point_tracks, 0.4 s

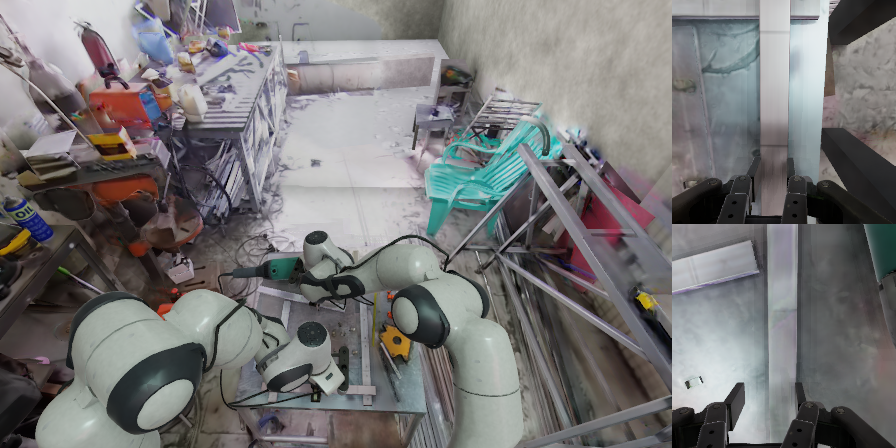R -64 294 1231, -1 71 70, 25 -68 69, 49. L -55 503 1015, 0 72 70, -3 70 -72, 26. Camera 1107, -2 -70 -71
0: (318.1, 283.7, 1.147)
1: (316.3, 310.5, 1.207)
2: (321.5, 295.1, 1.255)
10: (316.4, 371.6, 0.931)
11: (317.6, 395.4, 0.998)
12: (318.6, 379.7, 1.031)

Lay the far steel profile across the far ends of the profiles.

0: (318.2, 280.3, 1.147)
1: (317.6, 306.9, 1.209)
2: (322.8, 291.4, 1.256)
10: (316.5, 373.1, 0.930)
11: (318.8, 391.6, 1.008)
12: (319.2, 384.6, 1.022)
